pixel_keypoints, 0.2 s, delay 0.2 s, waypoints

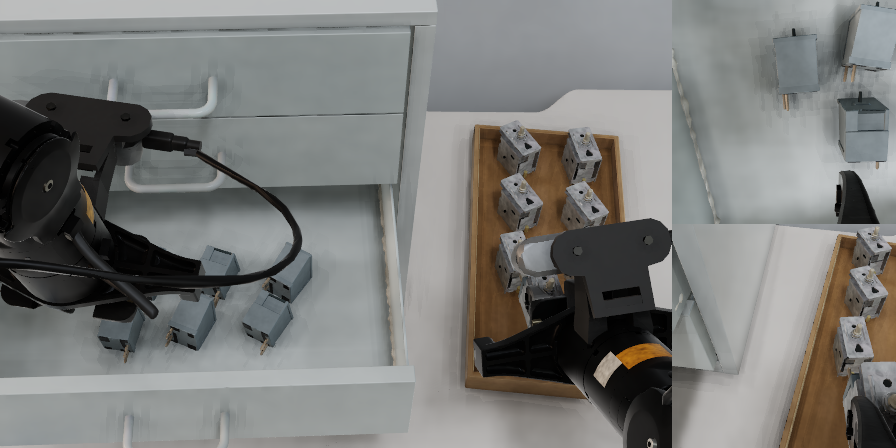R 159 55 765, -16 -29 94, 98 -14 12, 22. L -156 47 688, 2 37 93, 99 15 -8, 32. Camera 765, 1 -60 -80

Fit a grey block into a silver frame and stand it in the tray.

R785725504705627506731621503 L218524517308632513226614513
